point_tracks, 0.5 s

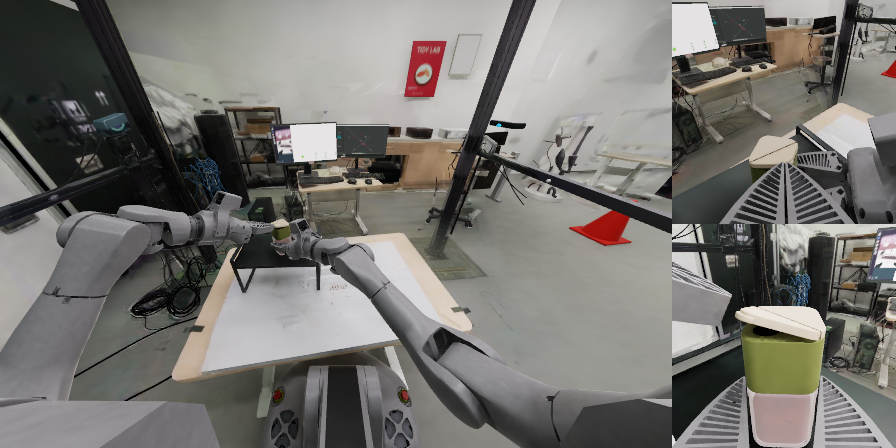R -213 66 771, -66 -5 75, 71 -39 59, 72. L -228 11 677, 45 1 89, 85 29 -43, 0. Base. Camera 674, 0 -84 -55
0: (297.8, 244.5, 0.681)
1: (272.0, 245.9, 0.743)
2: (292.2, 235.8, 0.798)
10: (240.3, 227.3, 0.569)
11: (272.9, 228.0, 0.672)
12: (268.8, 226.3, 0.681)
base: (0.000, 0.000, 0.000)

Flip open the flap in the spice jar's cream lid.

0: (297.8, 244.4, 0.681)
1: (276.6, 243.6, 0.755)
2: (288.0, 237.8, 0.786)
10: (240.4, 228.8, 0.567)
11: (273.1, 229.5, 0.669)
12: (269.1, 227.8, 0.678)
